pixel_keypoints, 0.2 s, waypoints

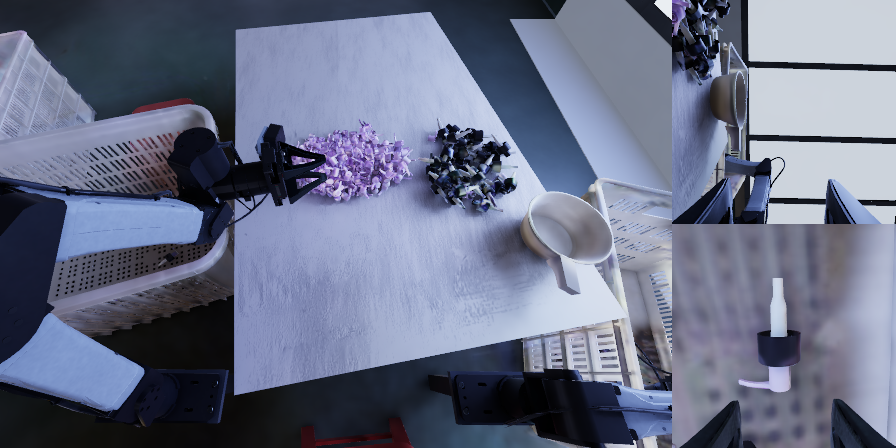R 777 508 737, 17 65 74, -29 75 -59, 45. L -31 -97 474, 98 -18 11, 1 -48 -88, 45. Camera 572, 0 -46 -89

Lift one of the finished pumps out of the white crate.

R806767515773753517781798513 L414434500481397495483436505
